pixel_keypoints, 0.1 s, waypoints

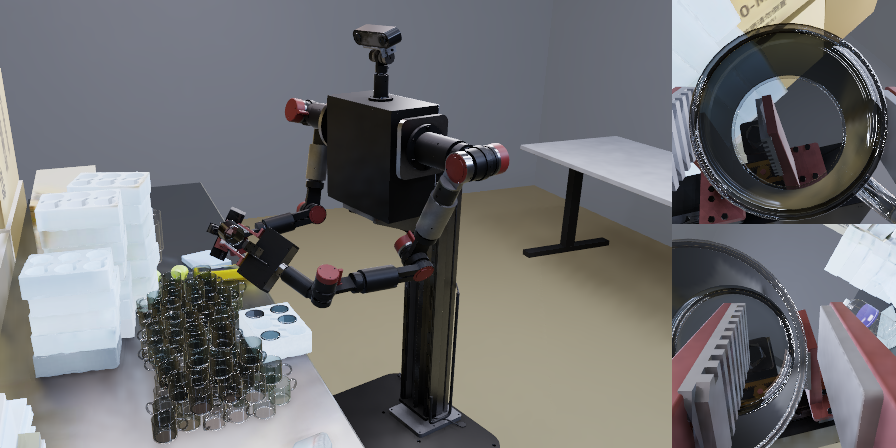R -291 39 1784, 10 11 -99, -43 90 6, 22. L -259 33 1753, -77 -50 40, 57 -82 7, 54. Base. Camera 964, 0 -94 -34

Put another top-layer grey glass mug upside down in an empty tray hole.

R393513500395508500387534500 L435555499408505498395536498 B500500500
